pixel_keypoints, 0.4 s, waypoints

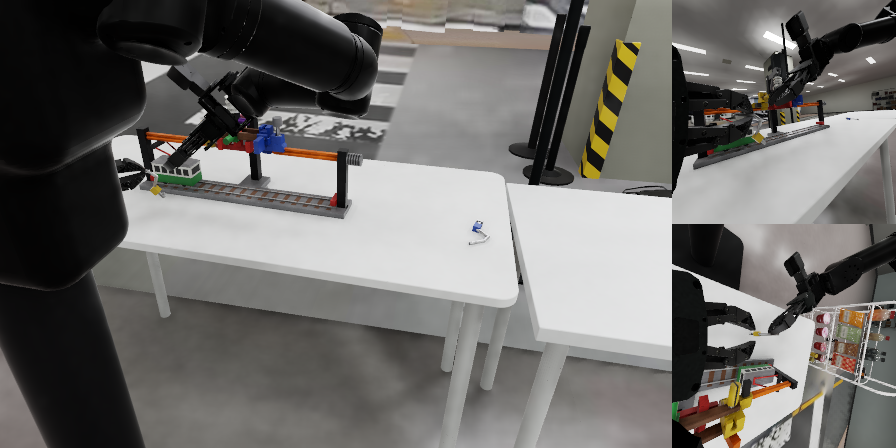R -370 -141 1064, -75 44 49, 16 -60 78, 22. L -451 -118 1079, 81 -26 52, -11 80 58, 6. Camera 559, 1 -86 -50

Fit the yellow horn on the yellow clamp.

R369364500332415497342399502 L250438500308427496307417500
